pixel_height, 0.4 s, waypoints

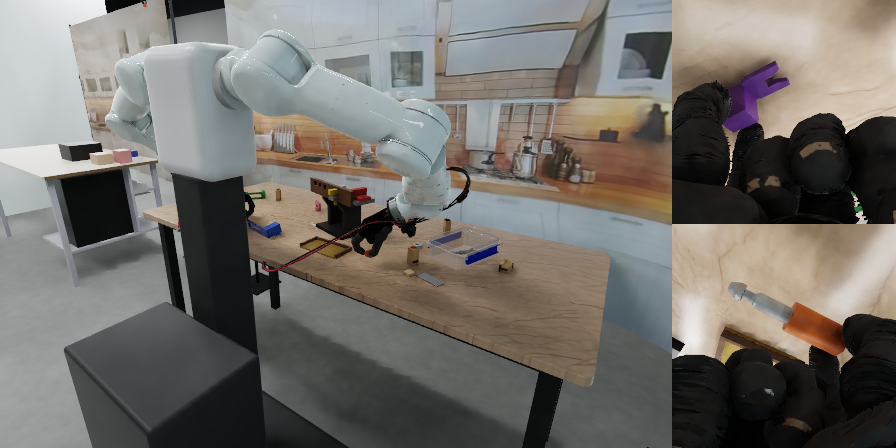R 84 442 975, -17 97 -19, 72 -1 -69, 15, tips -3 -135 191, -7 -163 189, 6 -121 123, 17 -127 123, 27 -118 106. L -346 472 1393, 25 97 4, -6 -2 100, 25, tips -4 119 195, -11 157 199, 3 115 136, 20 117 137, 34 114 113. Camera 485, 0 34 94, 100 0 0

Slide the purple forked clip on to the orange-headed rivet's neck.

R366254043500500500485i500500500 L248217011500500500491t504503499i502496499m500500500l500500500
